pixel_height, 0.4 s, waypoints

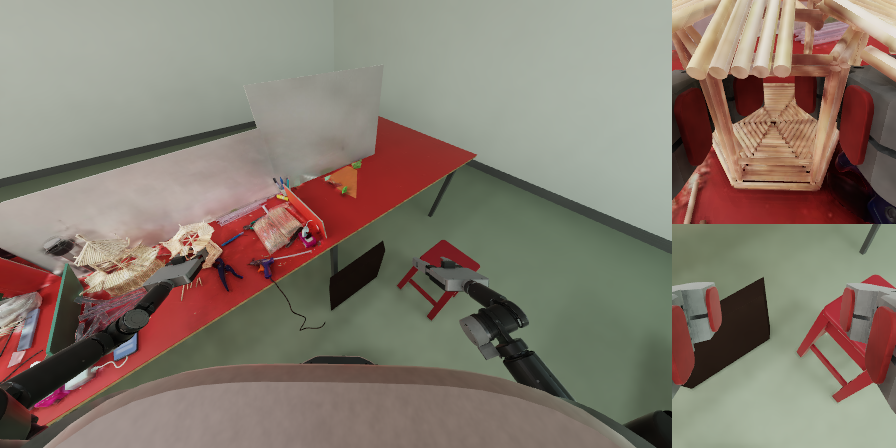R 414 748 452, 1 67 75, 100 2 -3, 106. L -661 735 513, -25 43 87, 96 0 28, 22. Base. Camera 808, -1 74 67, 100 1 0

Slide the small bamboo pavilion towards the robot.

R429261060500500500500 L198249075500500500498
